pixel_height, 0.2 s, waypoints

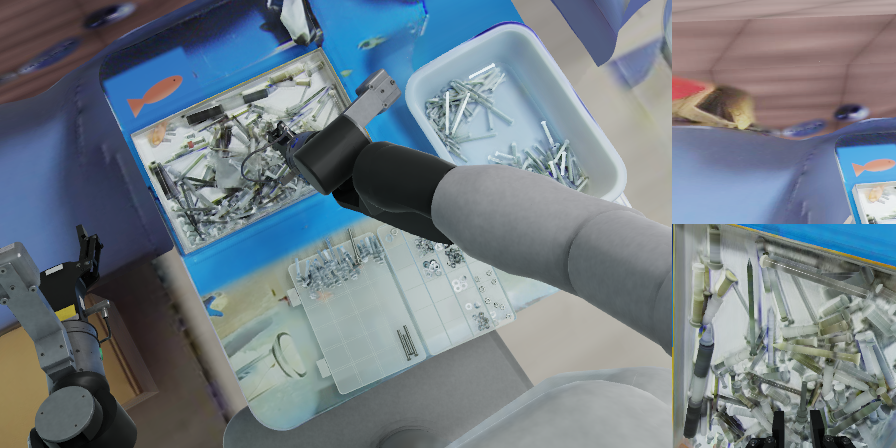R -71 1196 322, -29 93 24, 59 37 -72, 18. L -332 1034 160, -34 56 75, 91 0 41, 70. Camera 1228, 0 98 18, 100 0 0

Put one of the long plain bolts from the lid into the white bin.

R284154033500500500499
